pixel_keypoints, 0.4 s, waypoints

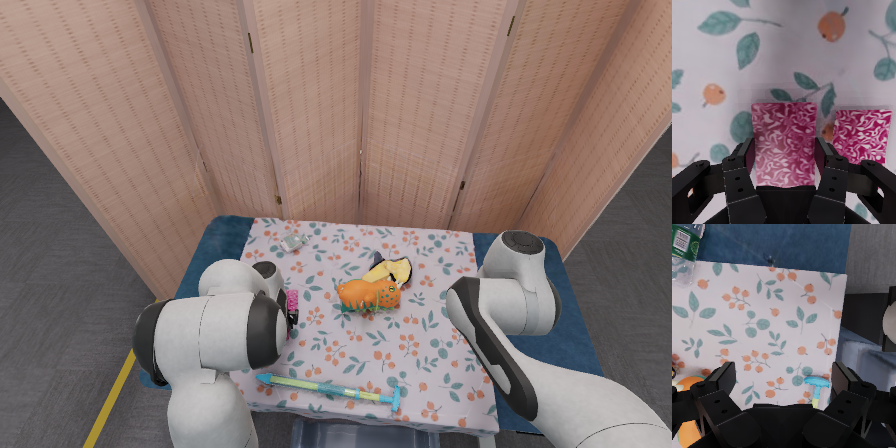R 336 249 877, 2 67 74, -5 74 -67, 85. L -182 335 1176, 2 66 75, -100 5 -1, 53. Camera 1134, -2 -66 -75

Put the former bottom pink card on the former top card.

L419623500417650500436649500
